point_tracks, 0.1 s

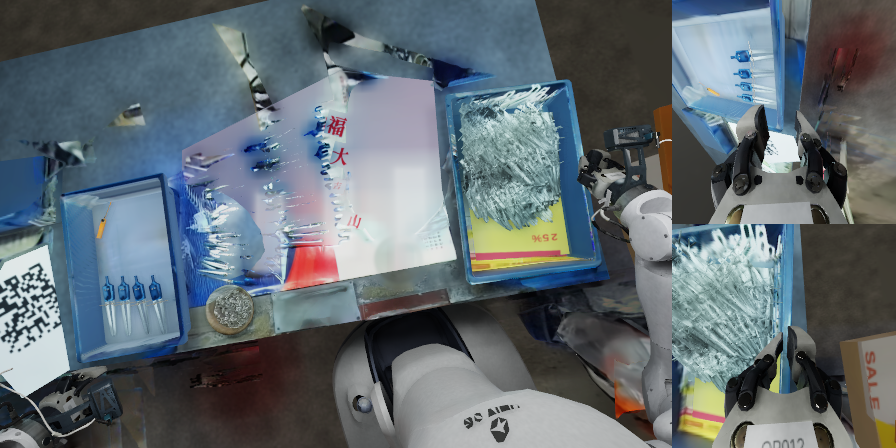R 522 -134 789, -9 -63 77, 99 -11 3, 3. L -479 315 765, 17 -27 95, 22 95 23, 36. Camera 896, -9 -12 -99
0: (622.4, 192.6, 0.696)
1: (578.1, 161.1, 0.788)
2: (588.9, 159.9, 0.789)
10: (48.7, 423.4, 0.651)
11: (106.4, 389.5, 0.771)
12: (96.4, 366.1, 0.759)

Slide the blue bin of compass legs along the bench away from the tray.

0: (624.7, 193.5, 0.700)
1: (581.3, 163.0, 0.794)
2: (590.6, 162.1, 0.795)
10: (48.8, 423.4, 0.651)
11: (106.4, 389.5, 0.771)
12: (96.4, 366.2, 0.759)
